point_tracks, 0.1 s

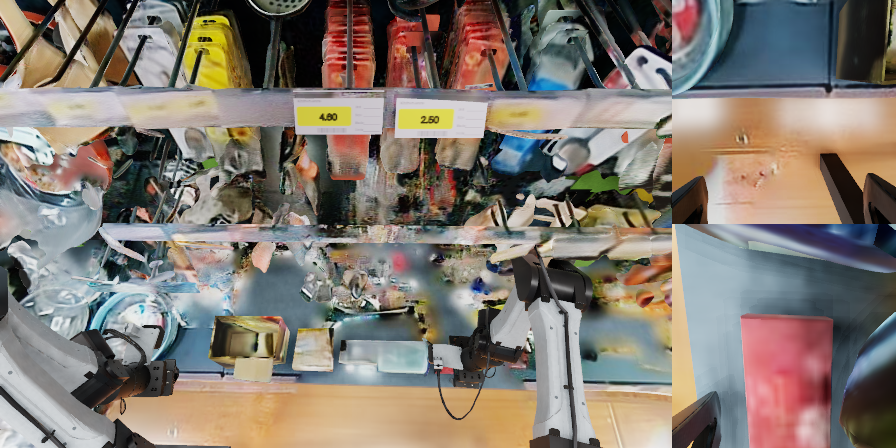R 306 370 1059, -24 44 86, 4 -89 46, 76. L -380 317 856, 3 24 97, 100 0 -3, 76. Camera 1131, -2 -48 -88
0: (477.2, 357.8, 0.955)
1: (454.3, 384.5, 1.036)
2: (450.8, 346.2, 1.081)
10: (126.8, 380.9, 0.740)
11: (179.2, 373.5, 0.855)
12: (134.8, 372.9, 0.857)

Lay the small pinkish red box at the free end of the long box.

0: (486.1, 348.1, 0.927)
1: (461.9, 374.3, 1.013)
2: (458.6, 335.1, 1.054)
10: (126.9, 381.0, 0.740)
11: (179.3, 373.6, 0.855)
12: (134.8, 373.0, 0.858)
